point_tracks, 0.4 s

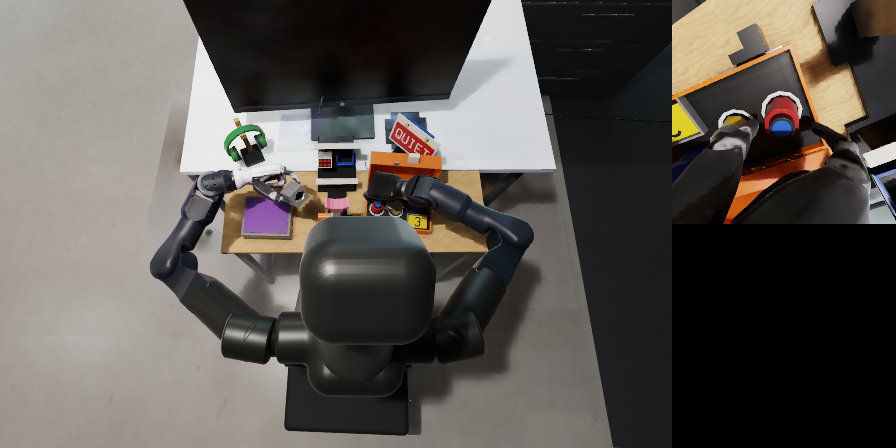R 131 -64 1148, 1 30 95, -89 -44 15, 52, tips 17 85 173, 17 150 187, 0 92 117, -19 97 119, -36 103 117. L -117 -83 997, 78 62 -4, 61 -75 27, 45, tips -4 88 165, -3 150 177, 10 97 113, 24 100 112, 41 104 109. Camera 1138, -1 -31 -95
0: (381.7, 188.6, 1.033)
1: (388.0, 208.6, 1.142)
2: (367.3, 198.8, 1.153)
3: (0.017, 0.085, 0.173)
4: (0.017, 0.150, 0.187)
5: (0.000, 0.092, 0.117)
6: (-0.019, 0.097, 0.119)
7: (-0.036, 0.103, 0.117)
10: (258.9, 166.7, 1.002)
11: (300.5, 185.1, 1.006)
12: (285.2, 202.4, 0.988)
13: (-0.004, 0.088, 0.165)
14: (-0.003, 0.150, 0.177)
15: (0.010, 0.097, 0.113)
16: (0.024, 0.100, 0.112)
17: (0.041, 0.104, 0.109)

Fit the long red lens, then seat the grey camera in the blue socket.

0: (380.8, 191.7, 1.049)
1: (388.1, 211.7, 1.157)
2: (365.9, 201.3, 1.169)
10: (258.9, 166.6, 1.002)
11: (295.3, 191.1, 1.000)
12: (290.6, 196.4, 0.994)
14: (-0.003, 0.150, 0.176)
